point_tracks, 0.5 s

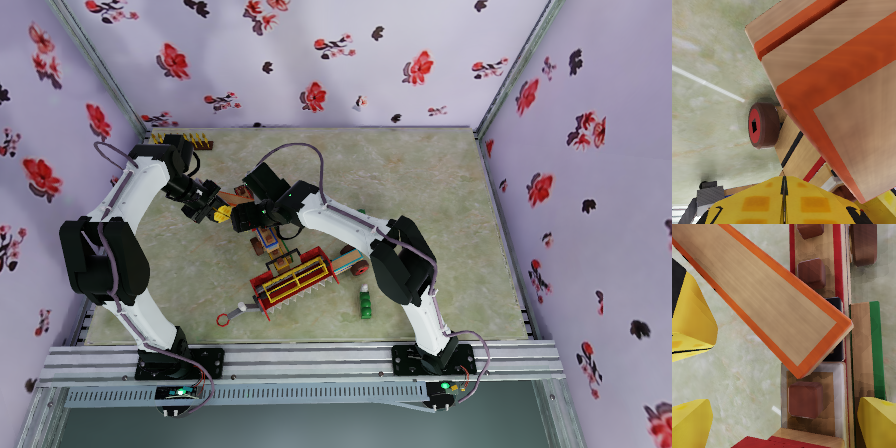R -208 -12 893, -57 16 81, 78 -19 59, 75. L -280 -24 897, 48 43 77, 61 -79 5, 0. Camera 912, 2 -48 -88
0: (274.3, 210.3, 0.797)
1: (236.0, 222.6, 0.865)
2: (270.5, 215.9, 0.921)
10: (187.8, 191.1, 0.805)
11: (228.2, 211.5, 0.897)
12: (223.2, 217.8, 0.896)

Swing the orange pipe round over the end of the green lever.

0: (274.3, 210.3, 0.797)
1: (236.0, 222.7, 0.865)
2: (270.5, 215.9, 0.921)
10: (187.8, 188.6, 0.809)
11: (228.0, 208.9, 0.902)
12: (223.1, 215.1, 0.901)
